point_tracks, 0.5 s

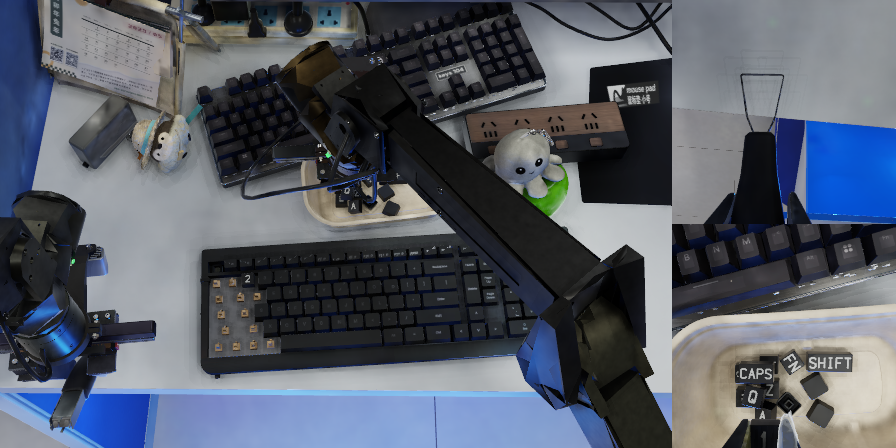R 24 -68 910, 3 7 100, 100 -5 -3, 14. L -254 149 818, 4 51 86, 100 -8 1, 24. Camera 878, -3 -43 -90
0: (356.4, 147.1, 0.790)
1: (342.0, 164.9, 0.910)
2: (371.9, 163.3, 0.909)
10: (45.9, 322.0, 0.715)
11: (108.1, 368.3, 0.818)
12: (65.2, 371.9, 0.818)

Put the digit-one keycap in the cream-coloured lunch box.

0: (396.0, 124.0, 0.823)
1: (378.3, 152.4, 0.942)
2: (404.0, 150.7, 0.941)
10: (46.1, 321.9, 0.715)
11: (96.7, 369.1, 0.818)
12: (77.1, 370.8, 0.818)
